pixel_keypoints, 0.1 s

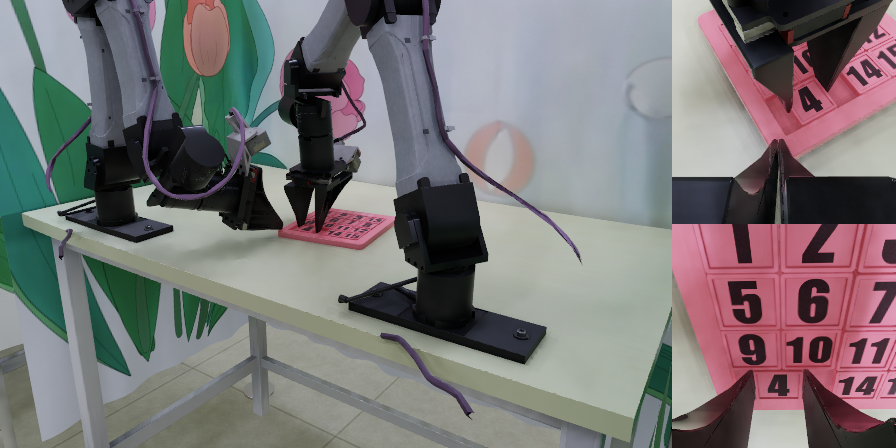R -42 -3 930, 5 92 38, 89 13 -44, 30. L -98 -6 910, 80 6 59, 56 27 -79, 0. Camera 295, 0 -95 -30

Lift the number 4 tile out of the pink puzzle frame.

R472384492468487490488491495 L368499506439524500434518501
